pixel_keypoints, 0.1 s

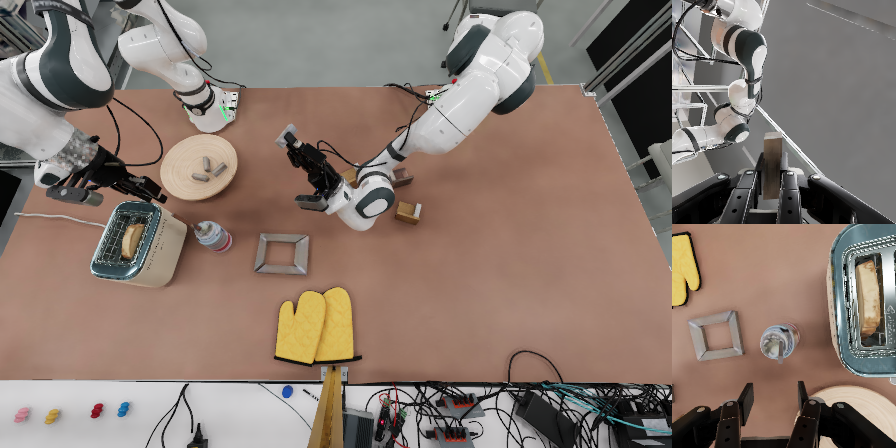R -479 -68 700, 23 39 89, -95 -10 29, 49. L -116 -207 639, -59 -58 -57, 63 12 -77, 17. Camera 931, -1 -35 -94

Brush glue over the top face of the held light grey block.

R280436518332473517315469514 L483423500454372511451373490
